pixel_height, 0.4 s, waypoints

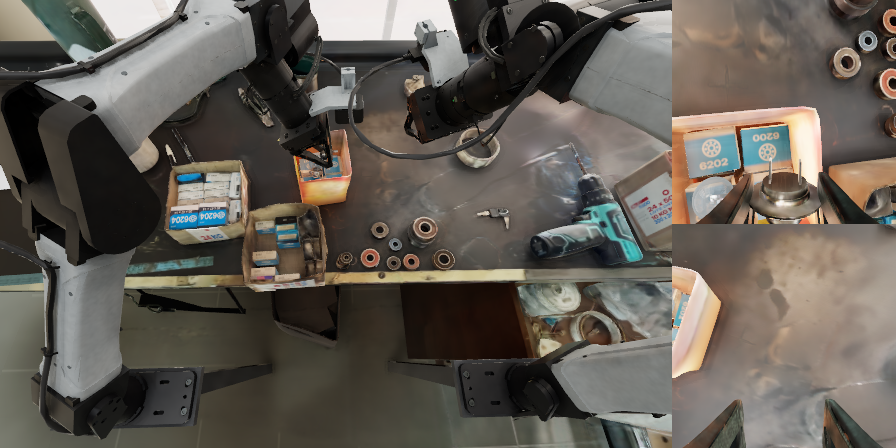R 142 358 337, -20 87 45, 92 0 40, 41. L -10 424 324, 48 86 -17, 2 -20 -98, 33. Camera 548, 2 91 41, 100 -2 0

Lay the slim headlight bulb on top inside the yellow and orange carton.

R422122192500500500500 L332149130503499502496
